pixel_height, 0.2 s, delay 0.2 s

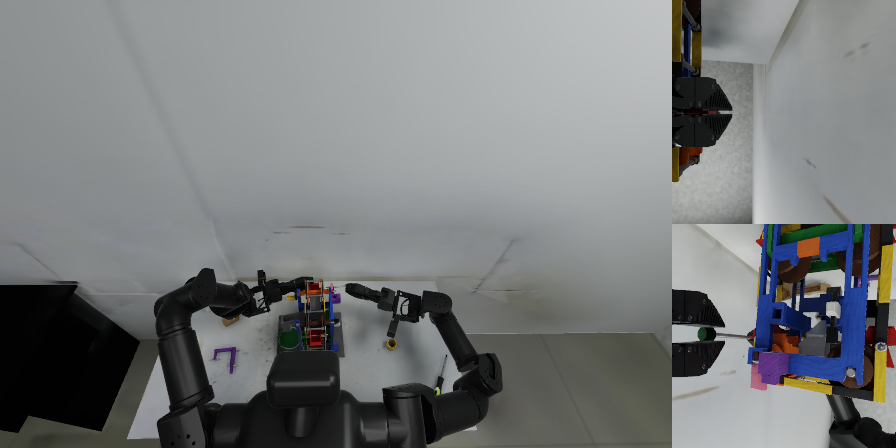R 73 995 558, -94 5 34, -7 -100 -4, 15. L -80 999 589, 95 1 31, 1 -100 0, 4. Camera 1232, 2 74 67, 100 -2 0

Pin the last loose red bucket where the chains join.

R349290236500500500485 L311281233500500500496
